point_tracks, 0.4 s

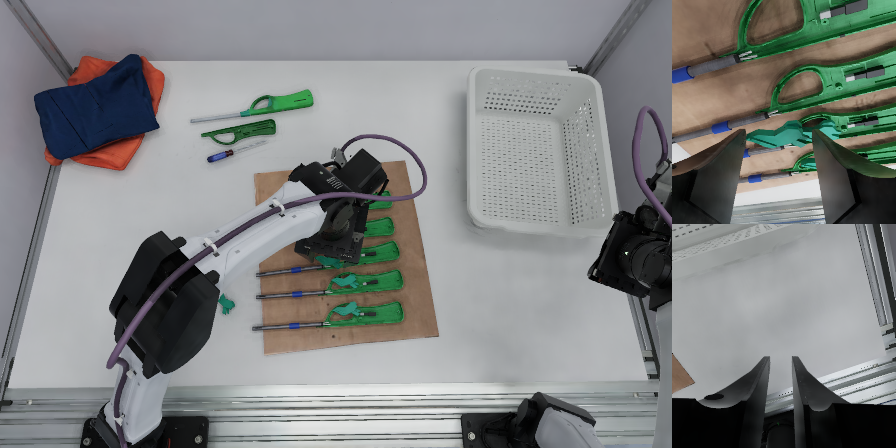R 399 70 721, 18 -7 98, 92 36 -15, 20. L -12 61 865, 4 24 97, 97 21 -9, 51. Camera 870, 1 -39 -92
0: (637.4, 286.5, 0.603)
1: (589.6, 265.7, 0.724)
2: (616.2, 275.5, 0.718)
10: (325.1, 244.8, 0.749)
11: (348.3, 262.3, 0.862)
12: (310.0, 253.7, 0.868)

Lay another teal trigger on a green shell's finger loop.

0: (637.3, 286.7, 0.604)
1: (590.0, 266.0, 0.724)
2: (615.8, 275.6, 0.718)
10: (338.6, 238.8, 0.762)
11: (357.0, 248.9, 0.879)
12: (325.1, 247.6, 0.882)
